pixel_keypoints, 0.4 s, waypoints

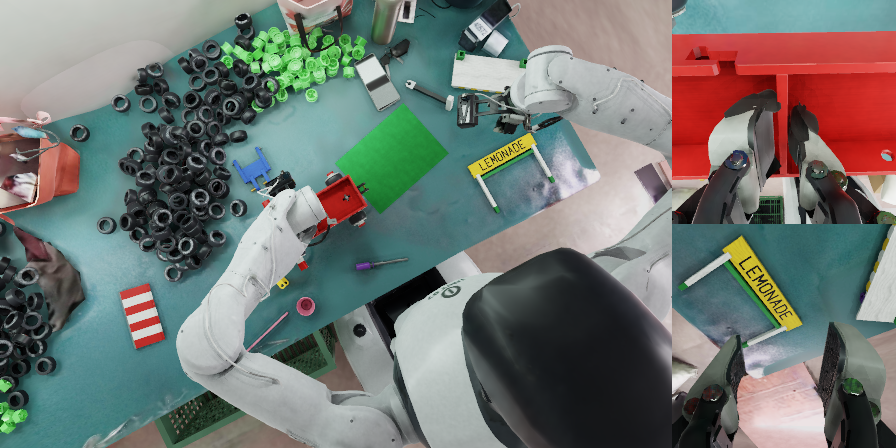R 379 -247 1016, -1 4 100, 3 -100 4, 50. L -68 -12 1140, 4 4 100, 86 -51 -2, 5. Camera 1265, 0 -4 -100

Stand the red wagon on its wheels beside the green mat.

R683318501661368500661318501 L469488519475490517469495517
